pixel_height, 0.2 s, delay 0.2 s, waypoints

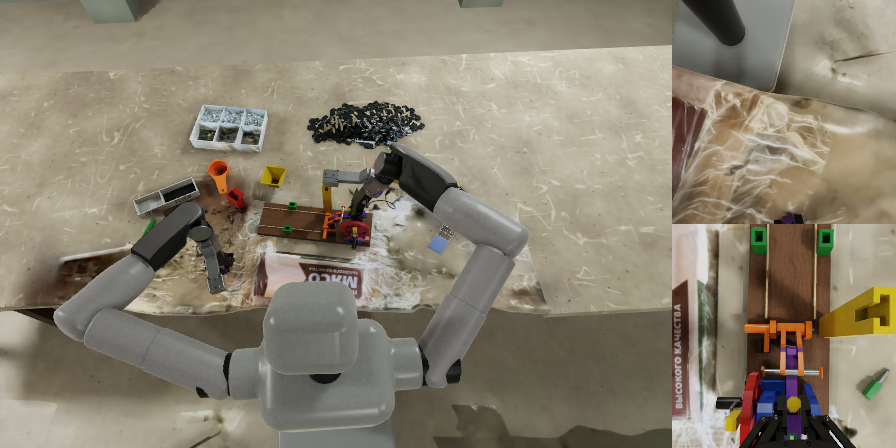R 36 1032 609, -36 93 4, 12 0 99, 12. L -360 1132 456, 3 100 -9, -95 0 -33, 11. Camera 1145, -1 88 48, 100 1 0

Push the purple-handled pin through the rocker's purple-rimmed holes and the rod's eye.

R352211114500499500488 L222266046509499498489
